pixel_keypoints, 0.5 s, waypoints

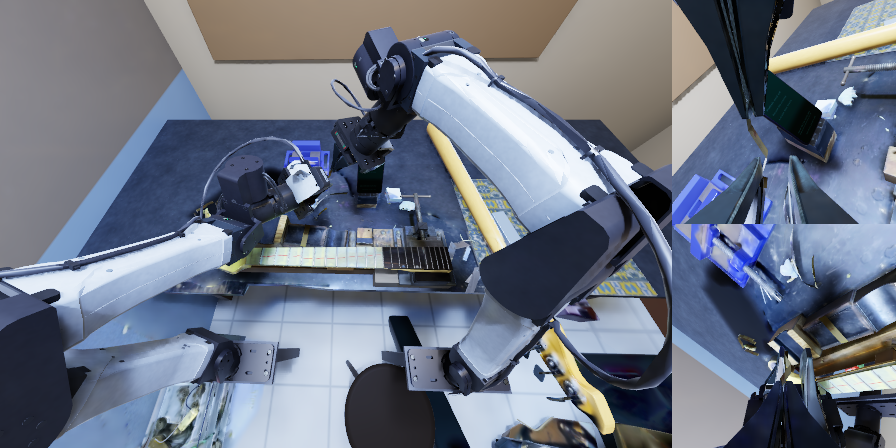R 2 -124 460, -52 30 80, 50 87 0, 3. L -27 -96 495, 75 -42 51, 49 87 -1, 19. Camera 570, -2 -50 -87

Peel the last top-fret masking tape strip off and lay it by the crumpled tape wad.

R538361500499410500503419500 L444460503492437500488426499
